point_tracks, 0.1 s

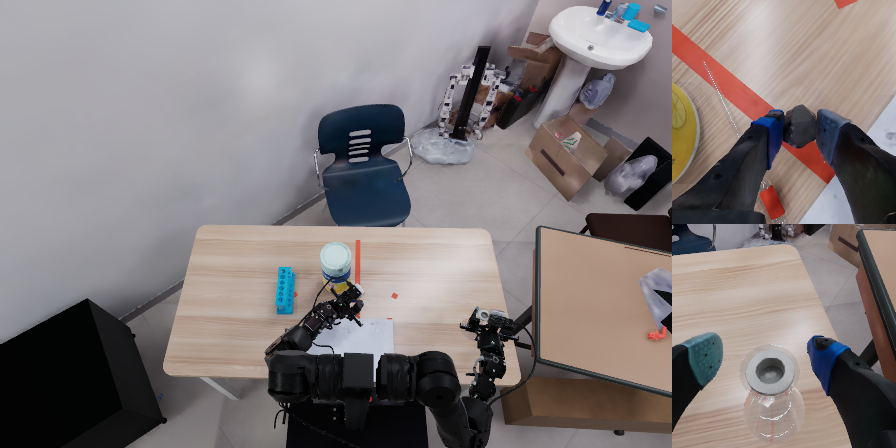R 469 273 1217, 25 -58 78, 97 19 -17, 56. L 81 278 1392, 61 -2 79, 60 67 -44, 20. Camera 1369, -2 -54 -84
0: (489.9, 344.0, 1.123)
1: (475.1, 309.7, 1.223)
2: (500.3, 315.2, 1.210)
10: (338.4, 309.1, 1.297)
11: (362.5, 306.8, 1.383)
12: (355.4, 298.2, 1.401)

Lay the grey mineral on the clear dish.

0: (489.9, 344.0, 1.123)
1: (475.0, 309.6, 1.223)
2: (500.4, 315.2, 1.210)
10: (337.8, 309.6, 1.296)
11: (361.1, 306.3, 1.384)
12: (355.2, 299.4, 1.399)
